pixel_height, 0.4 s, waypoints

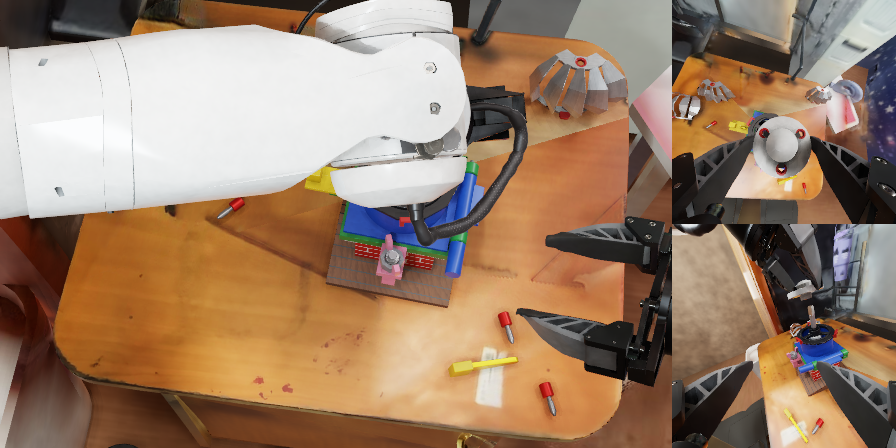R 175 726 252, -89 32 32, 41 28 87, 81. L 73 666 363, 20 88 43, 98 -22 0, 68. Camera 924, 0 92 39, 100 0 0

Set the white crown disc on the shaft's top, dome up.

R552286198500499500501 L422123256504498510490
